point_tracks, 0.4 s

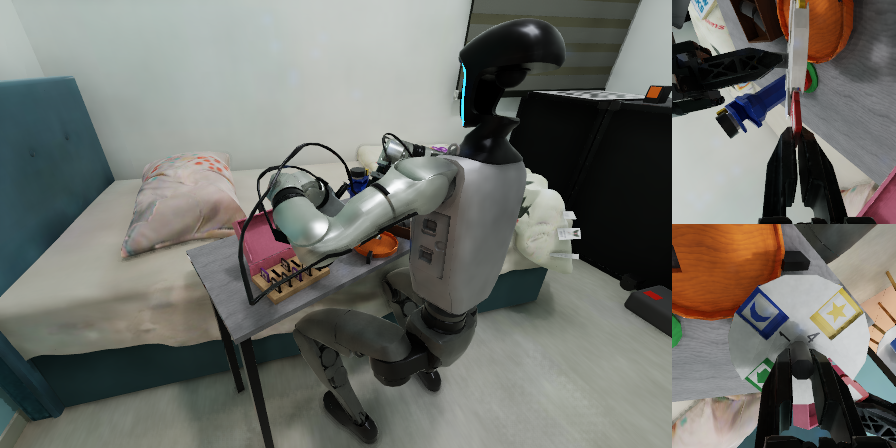R 79 -21 762, -40 91 13, -11 9 -99, 15. L 10 -36 713, 44 17 88, -60 78 15, 4. Camera 563, 0 -87 -49
0: (385.6, 173.0, 0.746)
1: (366.4, 215.4, 0.779)
2: (366.3, 216.3, 0.744)
10: (315.7, 196.9, 0.607)
11: (337.4, 213.0, 0.715)
12: (343.2, 205.3, 0.711)

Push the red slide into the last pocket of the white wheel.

0: (385.5, 173.0, 0.746)
1: (366.4, 215.6, 0.771)
2: (366.3, 216.1, 0.751)
10: (319.8, 199.1, 0.615)
11: (341.2, 214.3, 0.722)
12: (346.1, 207.9, 0.719)
